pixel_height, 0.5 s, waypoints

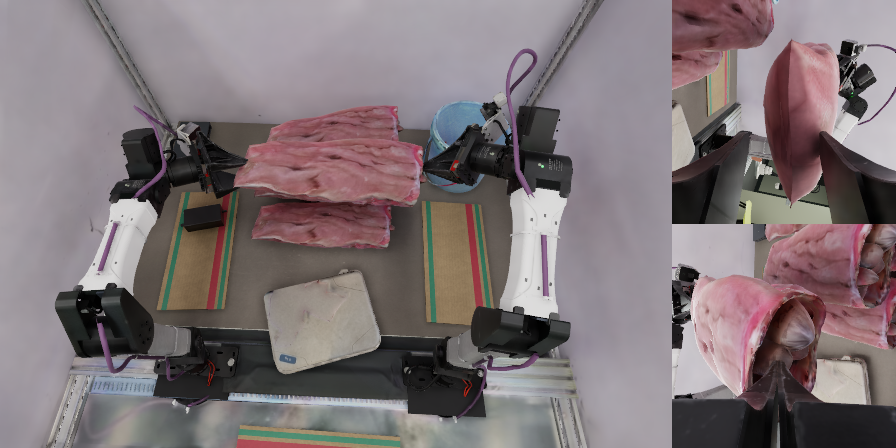R 186 596 450, -67 46 58, 59 81 5, 0. L -204 643 470, 89 20 42, 16 -98 13, 57. Camera 968, 0 88 47, 100 0 0

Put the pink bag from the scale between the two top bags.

R405124426517493509500 L255145357502517487485
